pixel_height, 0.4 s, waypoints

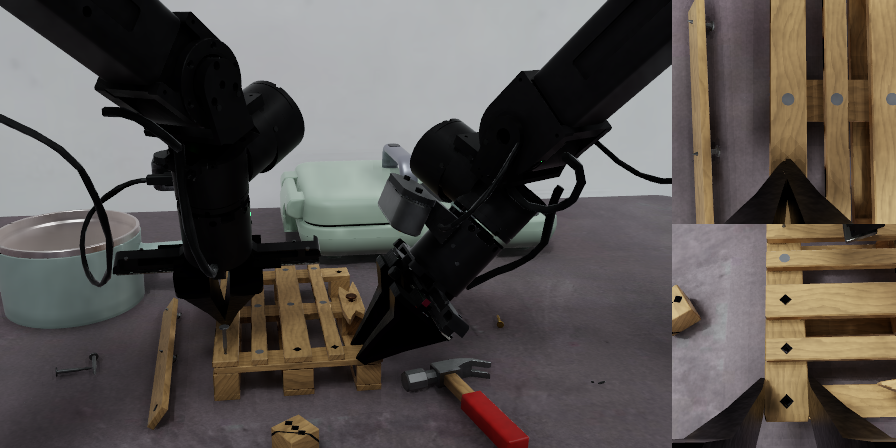R 27 277 516, -66 75 -8, -12 1 99, 25. L -103 264 550, -5 91 41, 99 -1 13, 0. Camera 315, 0 30 95, 100 0 0

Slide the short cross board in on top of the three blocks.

R365347037501501500490 L224336037492501500500
